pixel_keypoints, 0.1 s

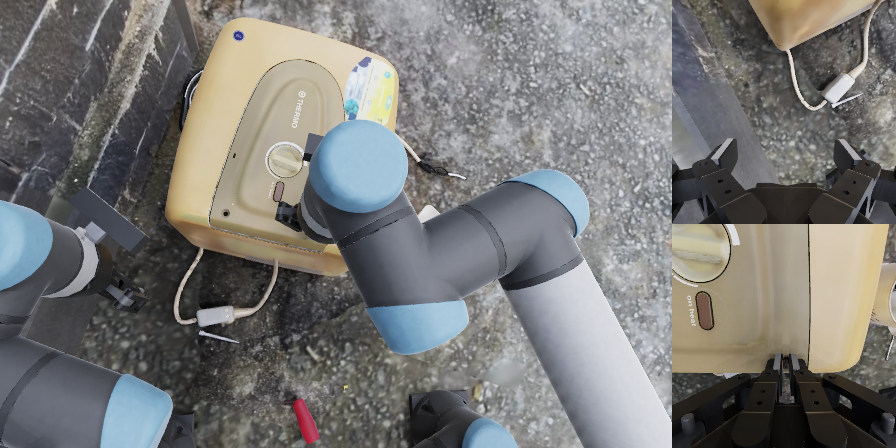R -28 11 601, -17 21 96, 97 22 12, 6. L -328 75 593, -17 21 96, 78 63 0, 85. Camera 957, 17 -21 -96

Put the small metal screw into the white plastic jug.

R493482494475508495488513494 L242563500
